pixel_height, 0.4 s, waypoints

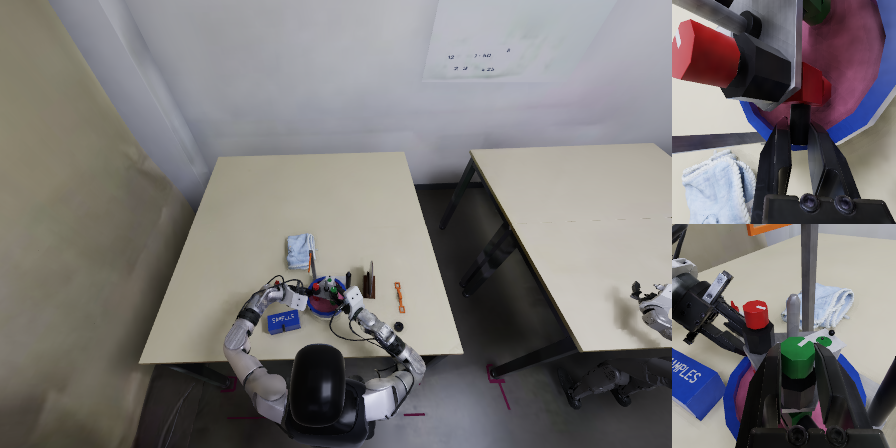R -23 904 403, -67 12 73, 74 6 67, 21. L -118 967 423, 70 64 30, -26 63 -74, 13. Camera 1072, -1 79 62, 100 2 0

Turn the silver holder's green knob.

R333291168501460505479 L309293105502500501487
